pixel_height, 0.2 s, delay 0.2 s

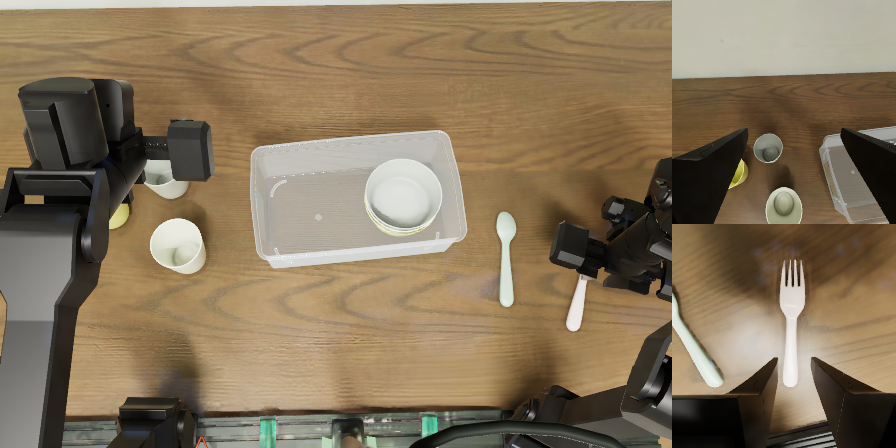R 405 830 195, -3 99 -10, 94 -1 -33, 29. L -217 584 319, 2 63 78, 100 0 -2, 86. Camera 888, 1 95 32, 100 -1 0

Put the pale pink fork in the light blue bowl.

R588283029500500500501 L143125304500500500500
